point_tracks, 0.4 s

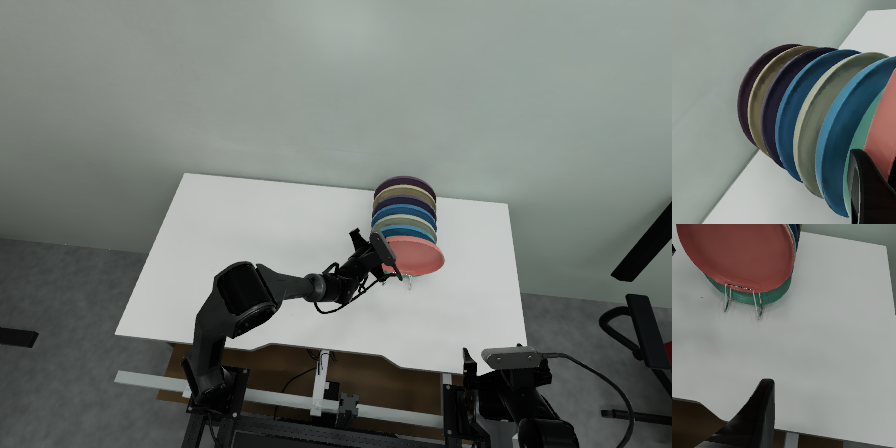R 311 256 743, 1 -32 95, 100 -9 -4, 100. L 121 46 965, 56 -42 71, 53 84 8, 7. Camera 1080, 2 -52 -85
0: (520.8, 399.2, 0.630)
1: (462.7, 355.3, 0.746)
2: (524.1, 350.8, 0.741)
10: (358.8, 265.3, 0.880)
11: (385.8, 246.4, 0.966)
12: (380.2, 237.5, 0.964)

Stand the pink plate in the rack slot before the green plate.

0: (520.8, 399.2, 0.630)
1: (462.8, 355.3, 0.746)
2: (524.1, 350.8, 0.741)
10: (357.0, 272.7, 0.919)
11: (382.3, 253.7, 1.007)
12: (378.4, 247.4, 1.006)
